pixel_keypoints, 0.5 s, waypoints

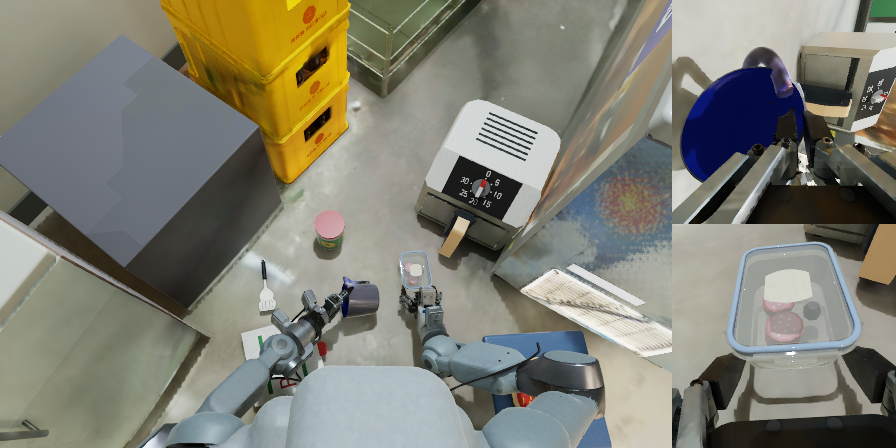R 252 192 1451, -6 -50 87, 100 -8 3, 82. L 43 189 1334, 63 -46 63, 22 -67 -71, 7. Camera 1449, -1 -37 -93

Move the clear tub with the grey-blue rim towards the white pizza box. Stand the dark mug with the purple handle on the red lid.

R588628500570592500590590500 L497607442518566461514569455
